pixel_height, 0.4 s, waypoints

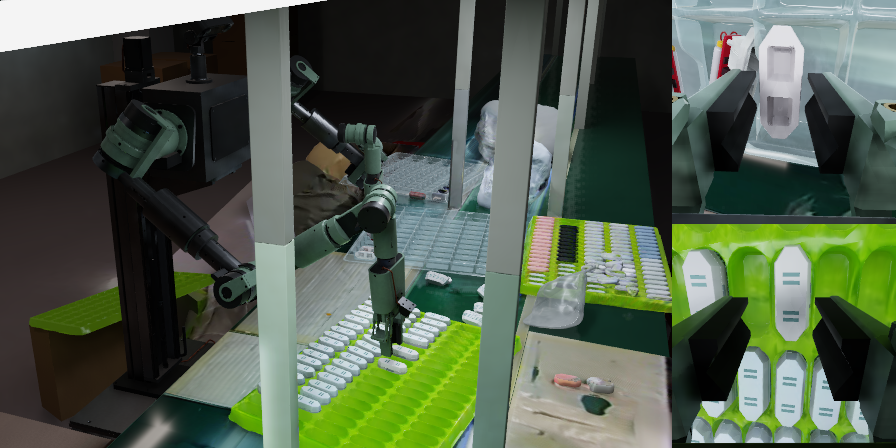R 117 769 1374, 8 99 9, -51 12 -85, 33. L 124 807 2147, 7 97 23, -27 24 -93, 26. Camera 846, 0 34 94, 100 0 0

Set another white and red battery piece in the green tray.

R392344077500500500502 L376232036500500500501
